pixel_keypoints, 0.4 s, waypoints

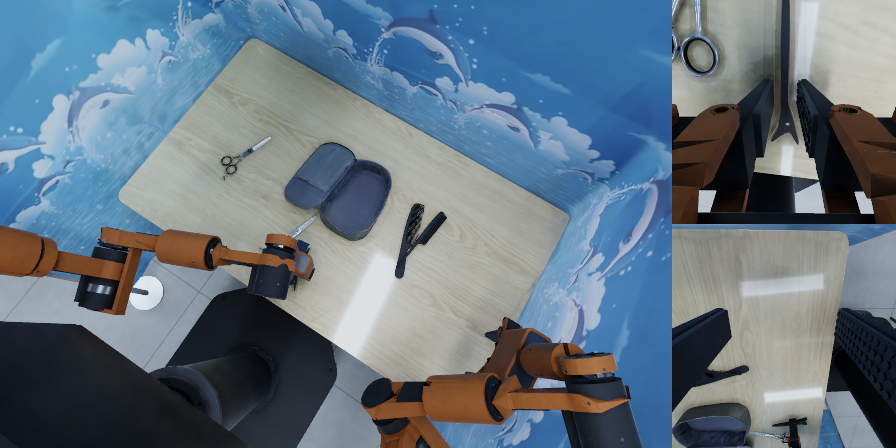R 264 242 752, -2 28 96, -54 80 -25, 72. L -92 113 982, -1 25 97, 91 39 -10, 18. Camera 996, 0 -25 -97

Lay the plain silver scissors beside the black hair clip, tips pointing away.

R671700500654664500632731500 L456551467472572470450557472
